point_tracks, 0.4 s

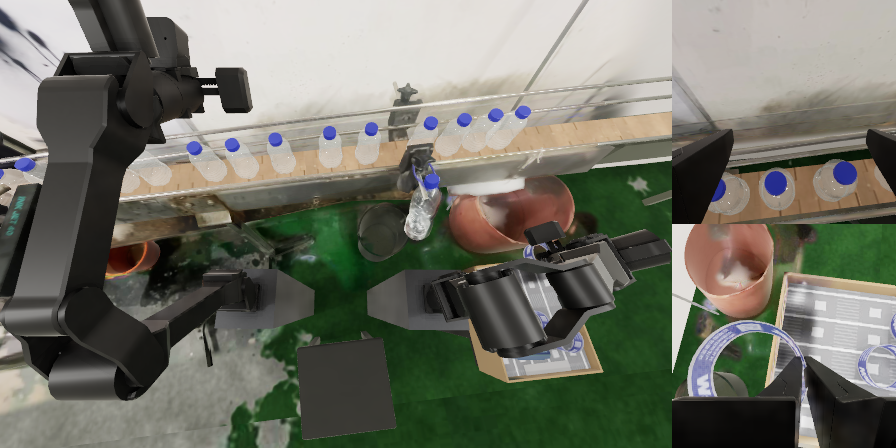R 505 100 585, 50 15 85, 25 92 -31, 1. L -229 -242 446, -1 -55 84, 100 -1 1, 86. Camera 635, -2 -31 -95
0: (567.4, 266.4, 0.483)
1: (550.2, 262.4, 0.588)
2: (554.9, 271.2, 0.582)
10: (170.6, 95.6, 0.345)
11: (237.1, 87.6, 0.446)
12: (177.3, 87.9, 0.446)

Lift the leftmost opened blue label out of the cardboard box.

0: (582.9, 251.4, 0.448)
1: (559.1, 246.4, 0.556)
2: (565.1, 254.6, 0.550)
10: (170.5, 95.6, 0.345)
11: (237.1, 87.5, 0.446)
12: (177.2, 87.8, 0.446)
